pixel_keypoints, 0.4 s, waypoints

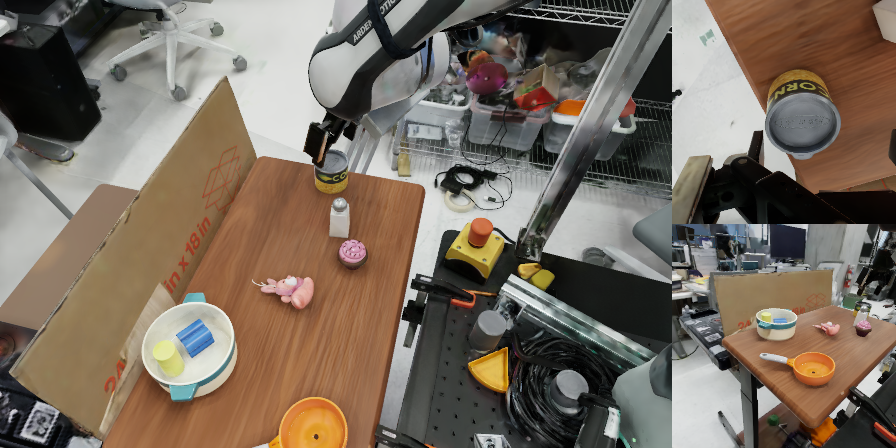R -5 -129 873, -16 55 82, -60 61 -52, 88. Camera 683, 0 -64 -77

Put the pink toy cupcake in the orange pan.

R521406367539463374496517377
